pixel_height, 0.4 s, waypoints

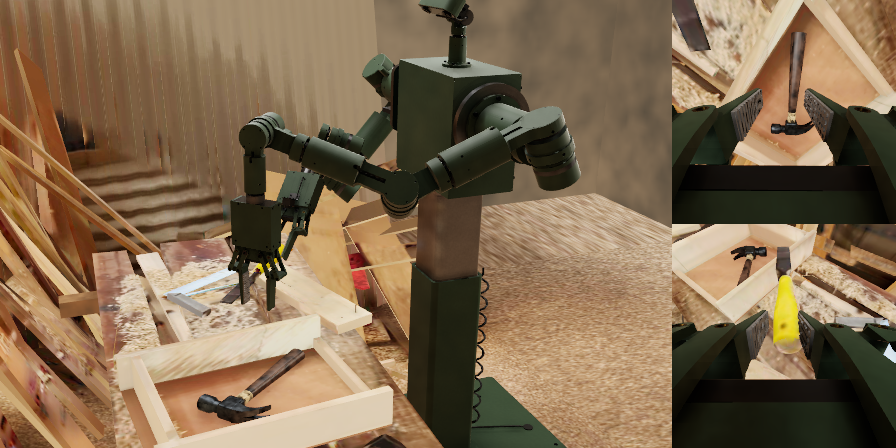R -140 728 1800, -31 69 -65, -90 2 44, 34. L -160 711 1493, -1 100 0, 90 1 -44, 51. Camera 896, 0 34 94, 100 0 0

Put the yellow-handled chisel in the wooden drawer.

R285263153490491507466 L267275194500494500501
